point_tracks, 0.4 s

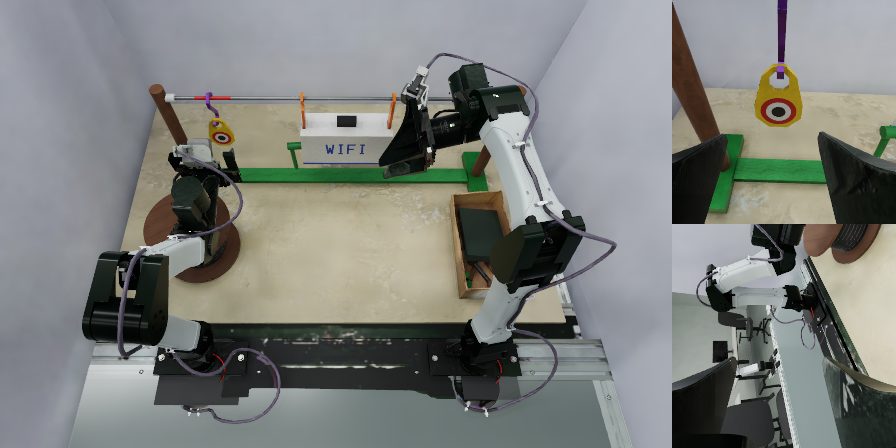R 93 -111 756, -97 20 16, 19 15 97, 80. L -283 -165 945, -3 -91 40, 100 -2 3, 84. Camera 957, 1 -48 -88
0: (452.1, 149.4, 0.737)
1: (384.4, 155.5, 0.707)
2: (388.3, 171.6, 0.804)
10: (209.0, 198.6, 0.897)
11: (236.3, 152.2, 0.947)
12: (191.2, 152.9, 0.944)

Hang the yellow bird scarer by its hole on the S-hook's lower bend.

done
